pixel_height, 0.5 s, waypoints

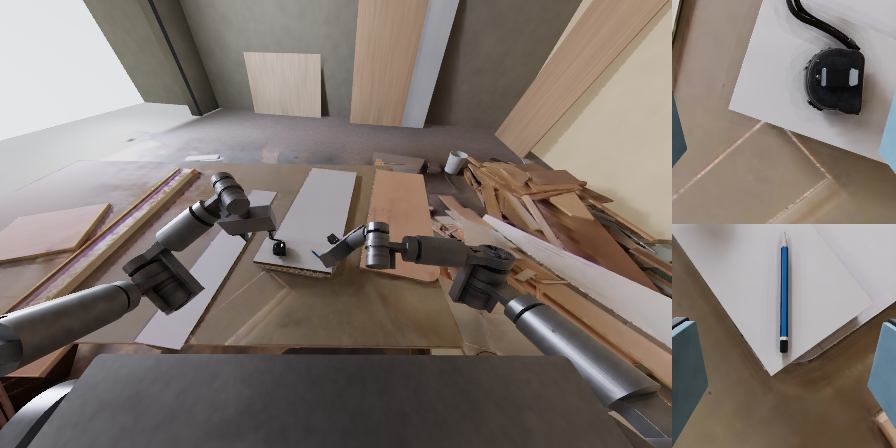R -8 547 404, -38 84 38, 71 0 70, 65. L -278 522 461, -4 96 26, 99 0 17, 82. Base. Camera 711, 1 71 71, 100 -1 0

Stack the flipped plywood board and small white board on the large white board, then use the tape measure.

done
